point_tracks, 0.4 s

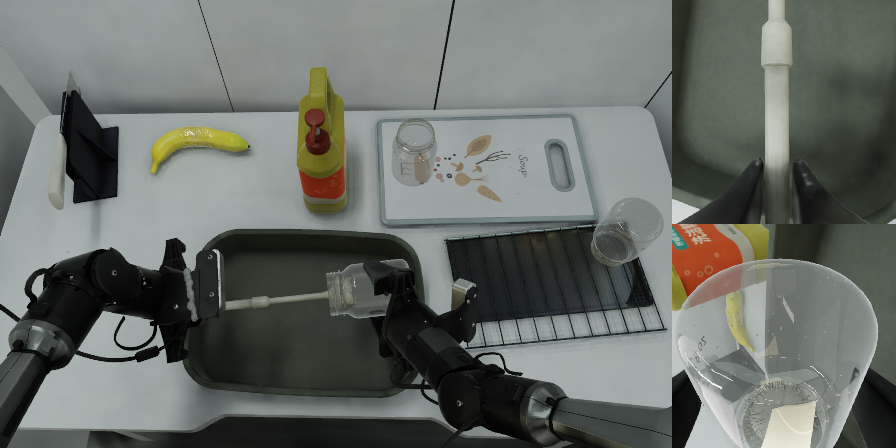R 54 95 772, -44 -40 81, 10 87 48, 76. L -174 115 775, 36 26 89, 10 94 -31, 15. Camera 869, -5 -46 -89
0: (424.4, 343.3, 0.675)
1: (372.9, 264.4, 0.749)
2: (377.4, 321.0, 0.795)
10: (152.3, 294.8, 0.668)
11: (209.9, 320.1, 0.770)
12: (209.1, 295.1, 0.781)

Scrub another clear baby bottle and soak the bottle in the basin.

0: (424.4, 343.5, 0.675)
1: (373.5, 271.1, 0.754)
2: (377.0, 315.1, 0.790)
10: (198.0, 289.6, 0.668)
11: (249.4, 310.1, 0.772)
12: (248.5, 295.7, 0.778)
